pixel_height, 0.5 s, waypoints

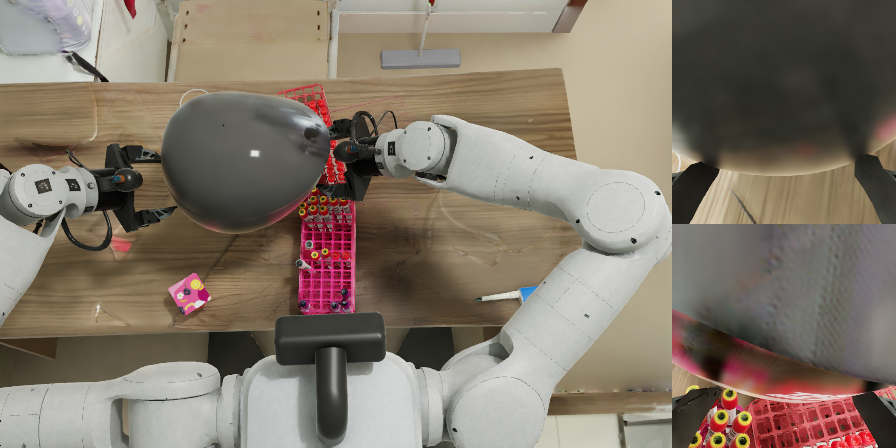R -34 1055 498, -73 65 21, 3 -28 96, 82. L -300 1030 448, 61 69 39, 24 30 -92, 82. Camera 1268, 0 94 34, 100 0 0

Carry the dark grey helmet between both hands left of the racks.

R296167216501495504500 L162185236502504498500
